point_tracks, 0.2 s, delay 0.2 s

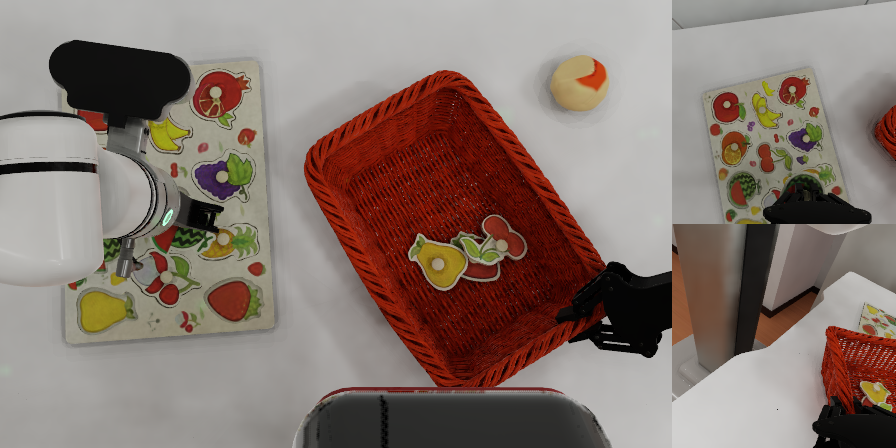R 226 94 763, -71 30 64, -51 -85 -16, 14. L -145 -7 761, 0 9 100, 98 20 -2, 11. Camera 851, -2 -17 -99
0: (700.9, 292.0, 0.686)
1: (582.8, 338.1, 0.765)
2: (566.3, 308.5, 0.760)
10: (153.9, 201.7, 0.642)
11: (199.1, 219.5, 0.761)
12: (167.0, 213.1, 0.761)

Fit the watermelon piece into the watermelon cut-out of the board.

0: (701.0, 292.2, 0.686)
1: (582.0, 336.6, 0.765)
2: (567.4, 310.2, 0.760)
10: (99.3, 210.3, 0.668)
11: (144.3, 220.6, 0.788)
12: (123.5, 222.8, 0.787)
